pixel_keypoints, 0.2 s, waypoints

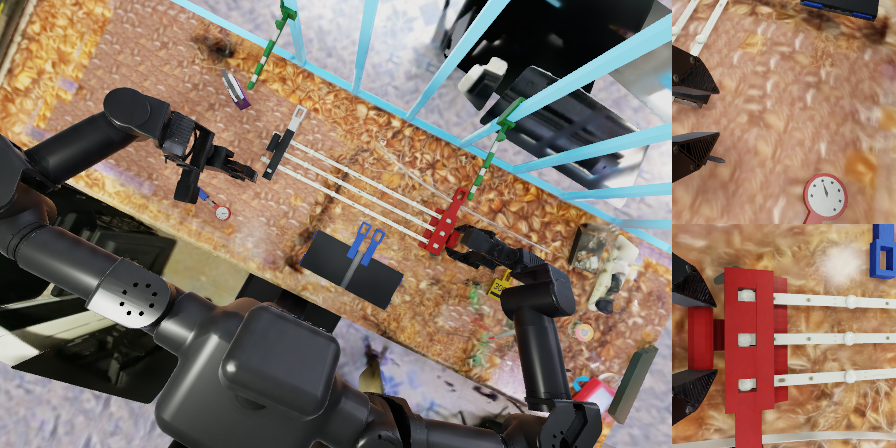R 354 48 983, -32 -17 93, 45 -89 -1, 56. L -250 -134 931, 37 20 91, -89 -19 40, 35. Camera 996, 0 2 -100

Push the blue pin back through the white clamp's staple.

R646539500614532500620516500 L385407500403425503421432503
